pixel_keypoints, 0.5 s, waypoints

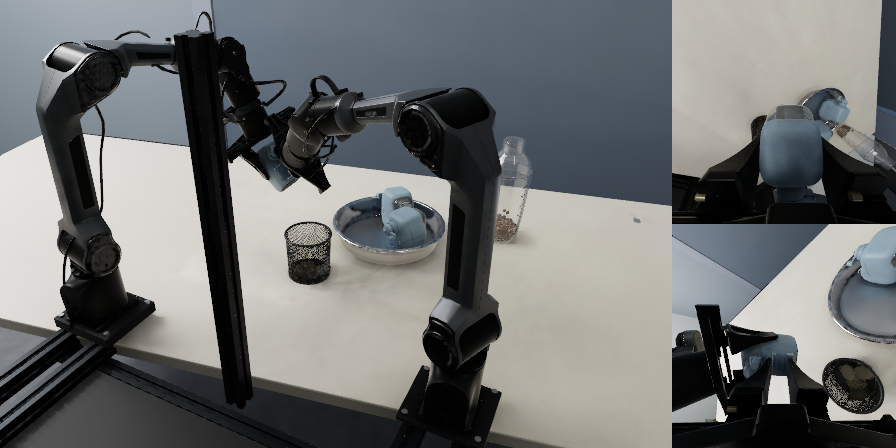R -86 -114 1066, -27 15 95, 61 79 4, 18. L -117 -119 1106, 37 74 56, 74 -60 30, 60. Camera 649, 0 -86 -50

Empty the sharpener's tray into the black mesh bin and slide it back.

R501362427478373436492404437 L437336528473404512456415541
